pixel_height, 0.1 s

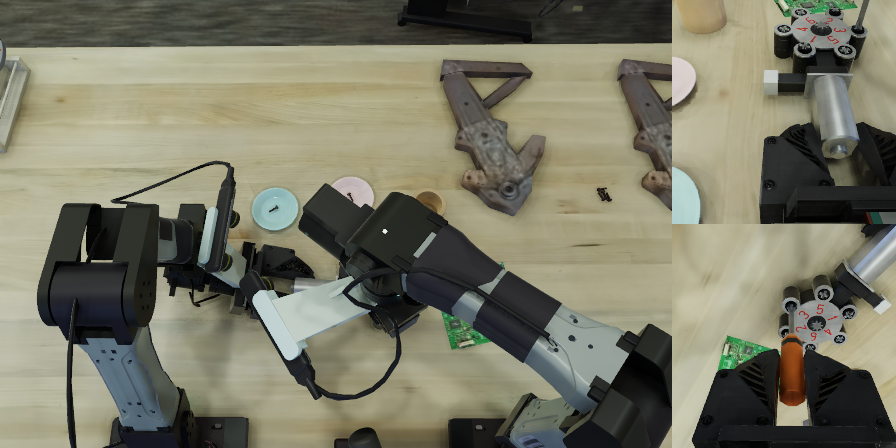R 58 766 193, 3 100 1, -54 1 84, 20. L -56 879 244, 95 30 -8, -9 0 -100, 29. Camera 893, -1 93 38, 100 1 0

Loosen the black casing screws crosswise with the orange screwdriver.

R384302128499440500480 L307289014500500500471
